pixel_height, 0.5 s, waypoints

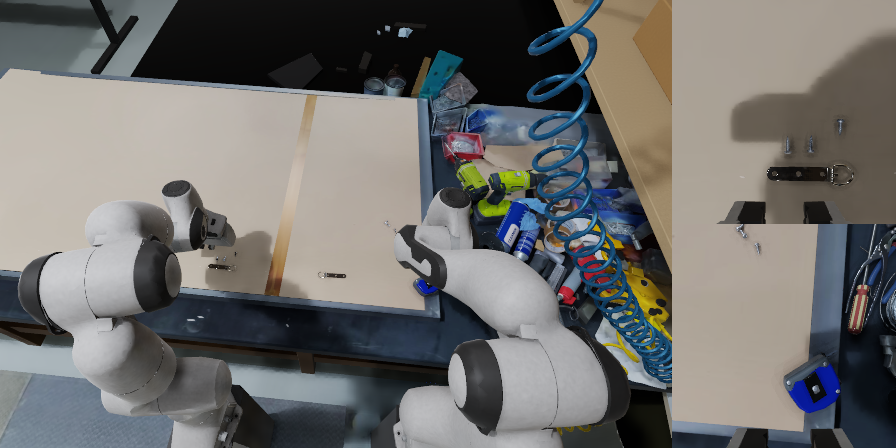R 278 955 528, 0 100 3, 100 0 -1, 20. L -384 1042 601, 1 100 -1, 99 -1 -10, 19. Camera 1154, 2 83 55, 100 -2 0

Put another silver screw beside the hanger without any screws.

R402229074496487500508 L168256152501499501501
